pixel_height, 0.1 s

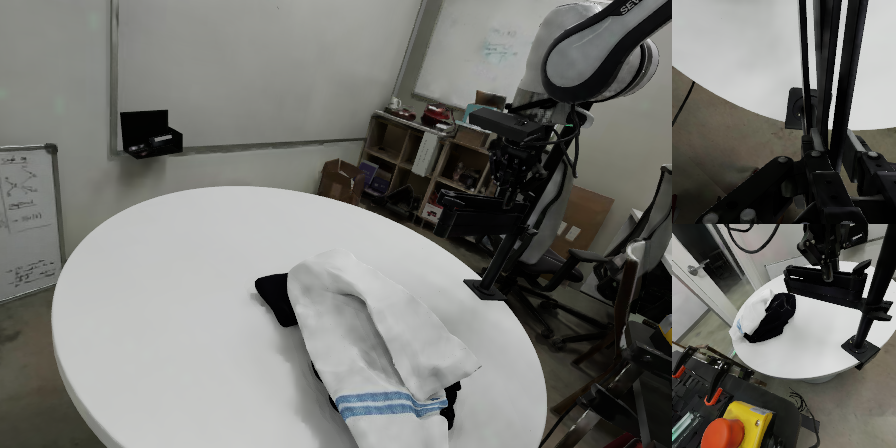R 400 166 685, 16 98 6, -41 1 91, 18. Camera 408, 11 41 91, 96 -27 0

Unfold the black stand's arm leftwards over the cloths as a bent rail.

R491194242502494502482
